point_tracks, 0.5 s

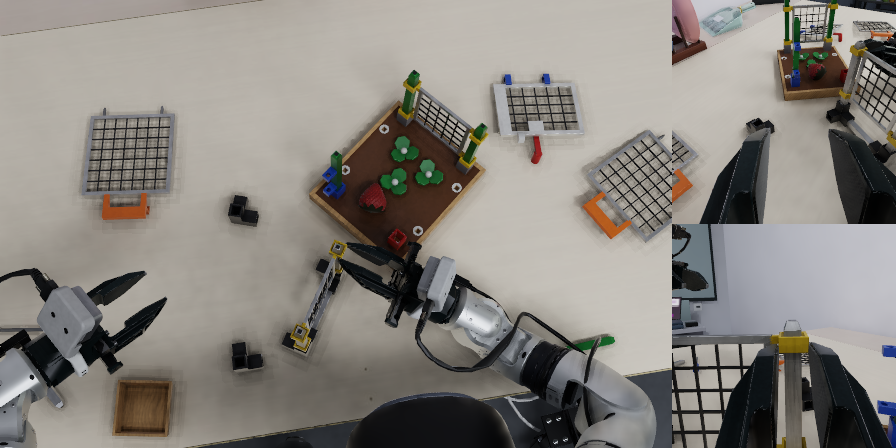R 17 37 839, -87 -46 -19, 40 -87 28, 16. L -200 71 776, 71 -53 46, 67 71 -21, 33. Camera 938, 0 -29 -96
0: (439.1, 302.0, 0.862)
1: (344.5, 270.2, 0.834)
2: (356.8, 242.3, 0.844)
10: (45.5, 361.7, 0.721)
11: (162.6, 310.2, 0.770)
12: (131.7, 273.3, 0.782)

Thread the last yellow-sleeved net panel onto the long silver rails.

0: (436.6, 305.2, 0.876)
1: (345.4, 269.4, 0.851)
2: (351.9, 254.0, 0.856)
10: (45.4, 361.6, 0.721)
11: (162.8, 310.4, 0.770)
12: (131.4, 272.9, 0.782)
